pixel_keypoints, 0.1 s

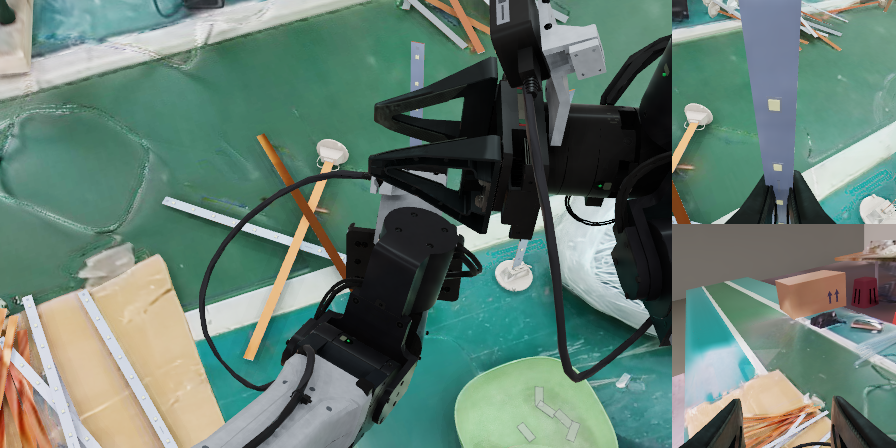R 37 -53 540, -100 -7 6, 9 -77 63, 43. L 76 -10 829, 19 -55 81, 98 11 -16, 9. Camera 848, -3 -53 -84

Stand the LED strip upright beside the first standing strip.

R800388454600385425600310462 L645582516617470518597475511
